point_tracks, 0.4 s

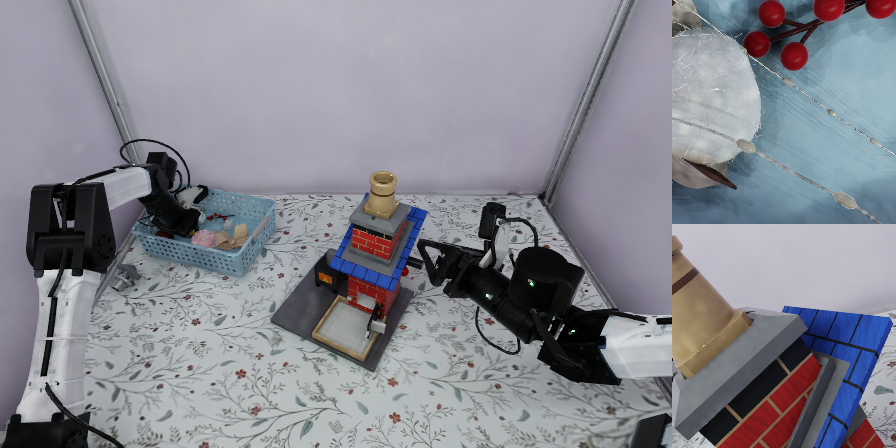R 165 41 646, -52 -49 70, 75 12 65, 61. L -368 25 1005, 15 48 86, 92 24 -30, 19. Camera 678, -1 -77 -64
0: (495.2, 293.7, 0.563)
1: (421.4, 246.7, 0.620)
2: (450.3, 250.8, 0.673)
10: (167.6, 209.5, 0.902)
11: (198.2, 235.6, 0.999)
12: (185.9, 231.9, 1.011)

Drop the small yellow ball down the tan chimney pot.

0: (495.1, 293.7, 0.563)
1: (421.3, 246.7, 0.620)
2: (450.3, 250.8, 0.673)
10: (165.4, 207.0, 0.893)
11: (195.3, 234.0, 0.990)
12: (185.0, 230.9, 1.000)
